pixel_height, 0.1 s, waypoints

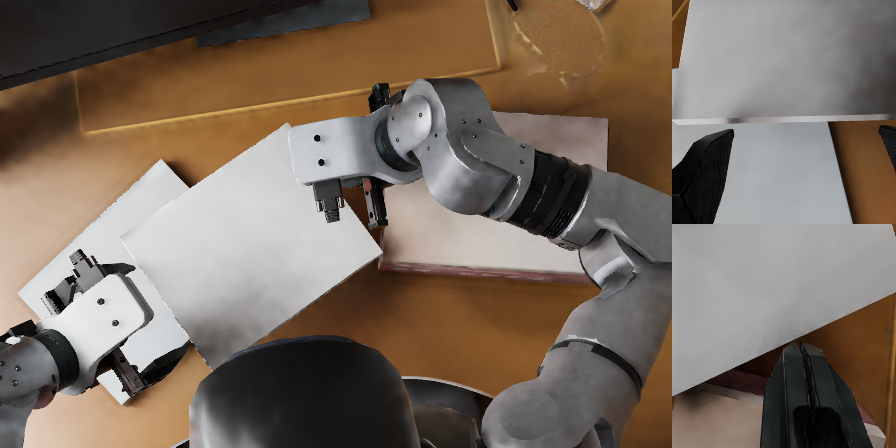R 6 882 184, -45 89 -8, -17 0 98, 0. L -160 874 63, 55 74 39, 58 1 -82, 81. Camera 965, 0 99 16, 100 0 0

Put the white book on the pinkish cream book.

R356198093495503506500 L188297089501512496501
